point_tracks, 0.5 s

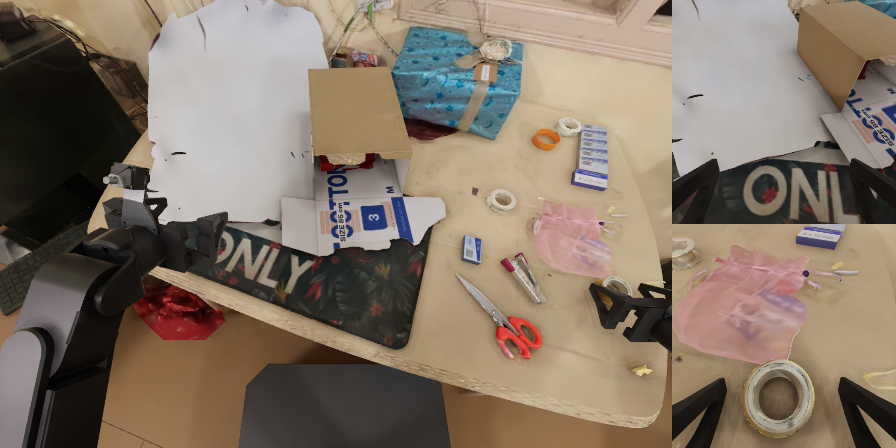R 515 120 541, 0 -44 90, 100 0 0, 87. L -216 -18 447, 22 -48 85, 97 22 -12, 99. Base. Camera 552, 0 -49 -87
0: (691.6, 342.6, 0.433)
1: (591.0, 290.0, 0.541)
2: (650.4, 290.1, 0.540)
10: (126.4, 258.5, 0.345)
11: (228.1, 220.5, 0.440)
12: (155.9, 203.5, 0.454)
base: (0.000, 0.000, 0.000)

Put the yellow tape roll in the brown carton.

0: (690.5, 343.2, 0.434)
1: (601.5, 290.6, 0.542)
2: (638.3, 290.8, 0.542)
10: (126.7, 258.6, 0.346)
11: (228.2, 220.5, 0.440)
12: (156.0, 203.5, 0.455)
